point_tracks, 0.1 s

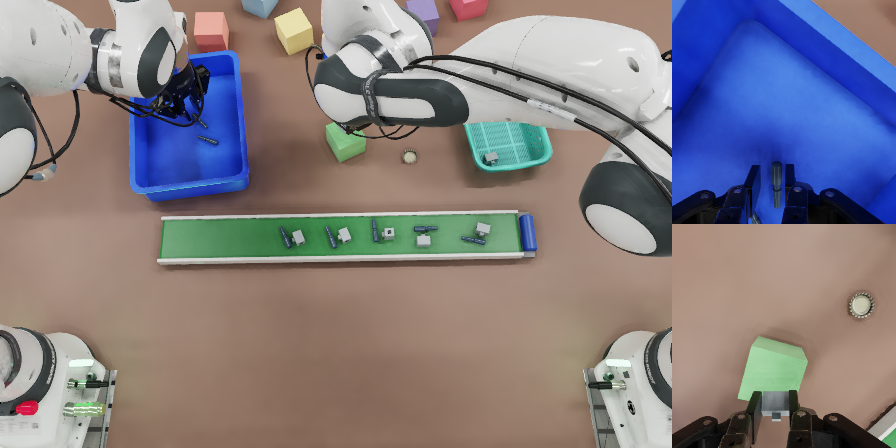R 19 -193 1059, -2 38 92, 69 67 -26, 23. L -302 -237 1158, 1 34 94, 71 -67 23, 22. Camera 1038, -2 -34 -94
0: (348.2, 84.9, 0.948)
1: (338.0, 116.3, 1.065)
2: (353.7, 130.3, 1.053)
10: (175.5, 76.9, 1.045)
11: (199.7, 104.5, 1.163)
12: (184.3, 116.9, 1.153)

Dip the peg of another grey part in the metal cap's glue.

0: (325.7, 104.4, 0.950)
1: (340.3, 119.3, 1.067)
2: (347.5, 125.8, 1.062)
10: (175.6, 76.7, 1.045)
11: (199.8, 104.3, 1.163)
12: (184.2, 116.8, 1.153)
